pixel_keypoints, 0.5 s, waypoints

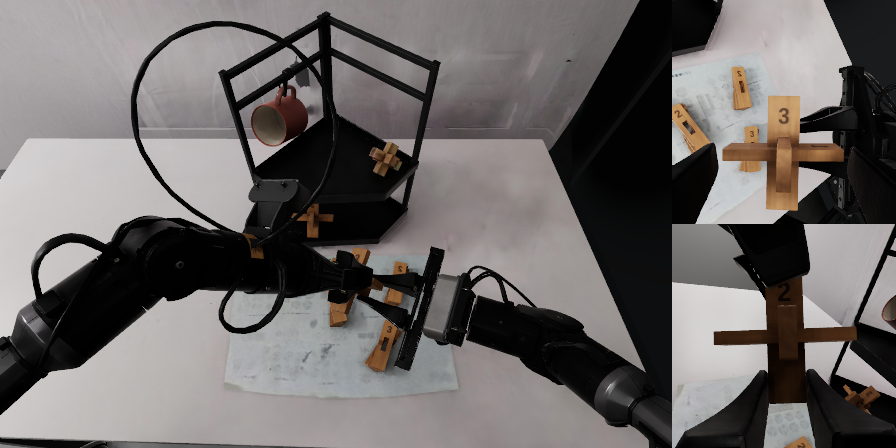R 49 92 522, -90 -25 35, 36 -89 30, 24. L -1 59 480, 66 13 74, 74 6 -67, 87. Camera 715, -1 -57 -82

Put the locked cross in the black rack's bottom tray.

R623641500532615503538582496 L422562491530579496471560490
